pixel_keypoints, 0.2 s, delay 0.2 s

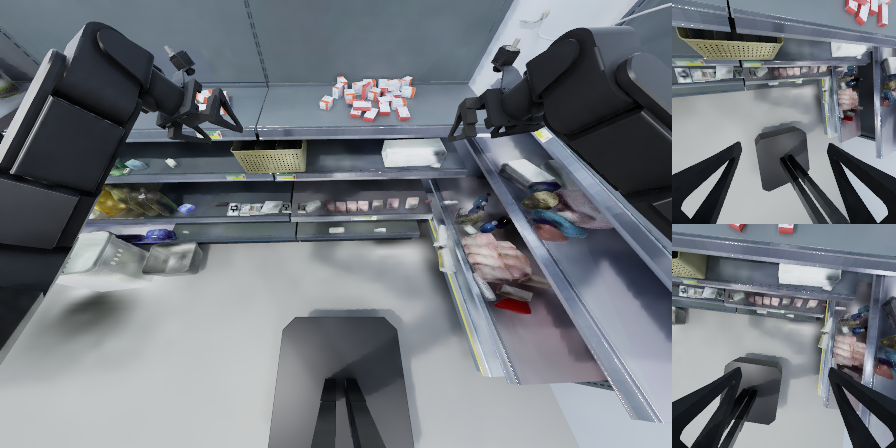R 301 -195 409, -7 9 99, 99 -12 8, 99. L -257 -203 420, 38 17 91, 92 -7 -37, 99. Base. Camera 409, 0 -51 -86

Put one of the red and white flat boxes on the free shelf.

R699301500612370500662364500 L318299499 B518507501
